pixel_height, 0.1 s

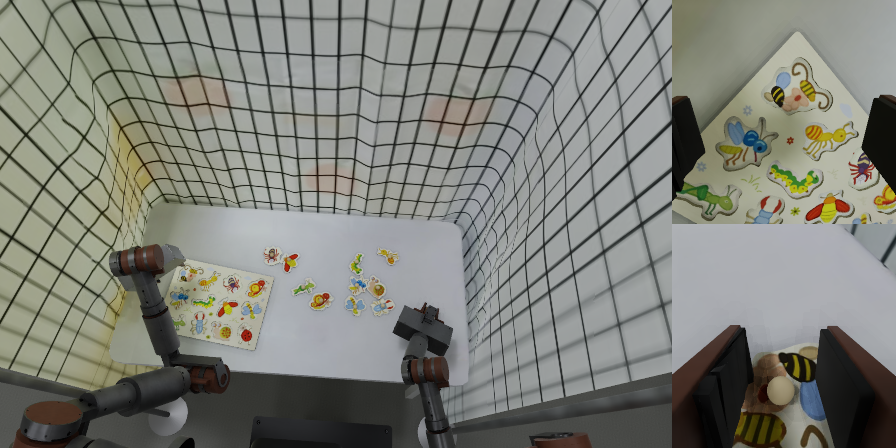R 281 1283 364, 36 62 70, 89 0 -45, 29. L -457 1195 453, 2 95 31, 82 -19 54, 72. Camera 1311, 1 89 45, 100 -1 0

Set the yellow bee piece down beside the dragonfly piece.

R430311028500500500498 L168270116500500500500
